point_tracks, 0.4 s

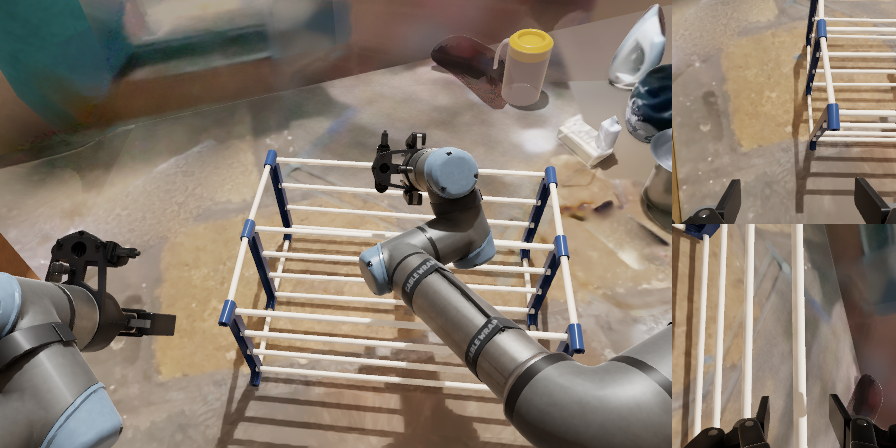R 146 -116 1114, -10 -13 99, 5 -99 -12, 50. L -280 140 757, 11 21 97, 99 4 -12, 88. Camera 1057, -8 -66 -75
0: (421.0, 169.8, 0.996)
1: (405.2, 185.2, 1.118)
2: (407.3, 151.3, 1.110)
10: (91.3, 320.2, 0.641)
11: (174.6, 325.2, 0.751)
12: (102.5, 320.5, 0.764)

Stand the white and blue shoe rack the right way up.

0: (419.1, 169.2, 1.009)
1: (403.8, 185.2, 1.131)
2: (406.0, 151.8, 1.124)
